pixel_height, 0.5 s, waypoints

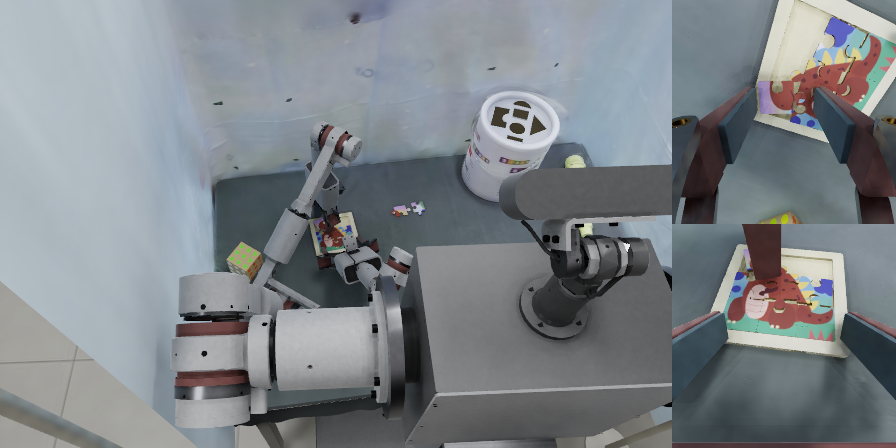R 12 1102 626, -24 68 69, 94 0 33, 78. L -30 1085 685, 0 100 -1, 54 -1 -84, 46. Camera 1112, 0 85 53, 100 0 0

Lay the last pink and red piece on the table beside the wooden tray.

R342247006496502498499 L323223017500499500501
